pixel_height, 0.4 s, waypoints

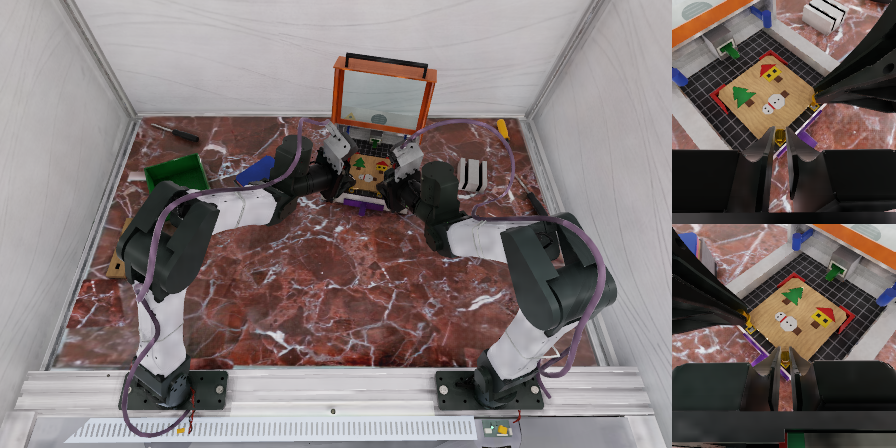R 114 746 547, -52 30 80, 83 -1 55, 9. L 41 741 559, 79 32 53, 55 1 -83, 9. Camera 857, 1 86 51, 100 -1 0

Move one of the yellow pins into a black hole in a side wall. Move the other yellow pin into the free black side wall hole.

R387180131502498500491 L329165143497500505491
